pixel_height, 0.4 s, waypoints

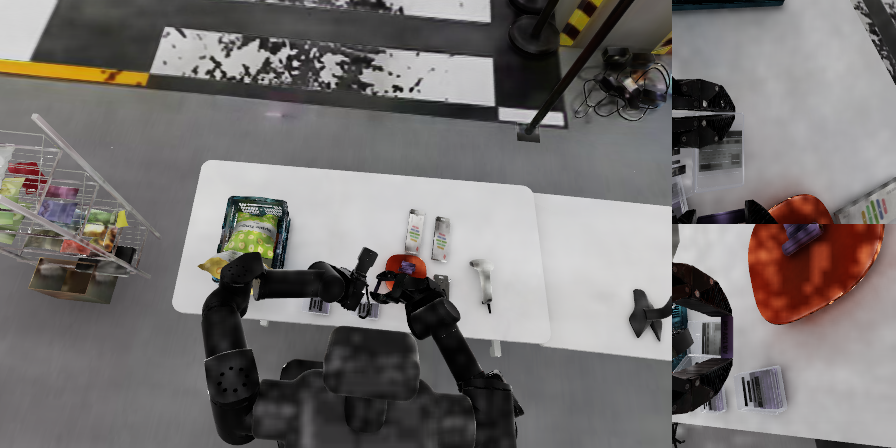R 153 1388 332, -56 79 25, -40 0 -92, 48. L 49 1378 375, -4 88 48, 88 26 -39, 2. Camera 1457, 1 93 37, 100 -1 0

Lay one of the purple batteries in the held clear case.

R366282070500500500496 L346273079500500500498
